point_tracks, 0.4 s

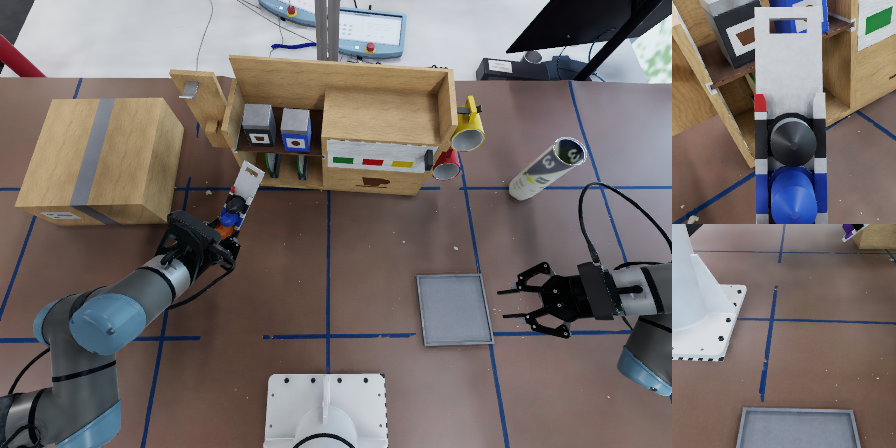R 344 162 634, -75 27 60, -6 -94 34, 43. L -242 12 689, 21 -40 89, 85 53 3, 47. Camera 811, 2 -34 -94
0: (579.2, 296.4, 0.561)
1: (510.7, 320.5, 0.623)
2: (502.9, 288.6, 0.645)
10: (191.2, 256.6, 0.582)
11: (238.6, 237.4, 0.690)
12: (212.2, 221.3, 0.688)

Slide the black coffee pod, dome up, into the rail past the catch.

0: (616.9, 300.7, 0.547)
1: (542.9, 324.8, 0.609)
2: (533.9, 292.1, 0.630)
10: (176.8, 221.6, 0.590)
11: (206.1, 182.8, 0.675)
12: (193.8, 181.9, 0.675)
